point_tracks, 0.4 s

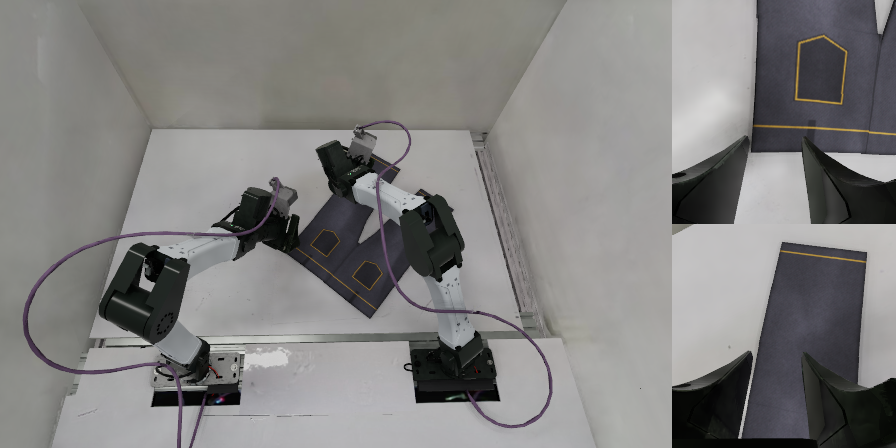R 51 -151 1068, 28 -43 86, 90 42 -8, 43. L -124 37 997, 51 -8 86, 82 34 -46, 44. Camera 955, 3 -49 -87
0: (342.3, 186.7, 0.966)
1: (343.6, 168.2, 1.071)
2: (362.9, 177.0, 1.066)
10: (260.5, 242.8, 0.894)
11: (299.7, 241.8, 0.982)
12: (281.8, 233.5, 1.012)

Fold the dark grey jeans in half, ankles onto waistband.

0: (341.8, 174.8, 0.993)
1: (344.6, 158.6, 1.100)
2: (362.0, 170.3, 1.097)
10: (260.4, 243.5, 0.893)
11: (299.9, 242.7, 0.980)
12: (281.8, 234.1, 1.010)
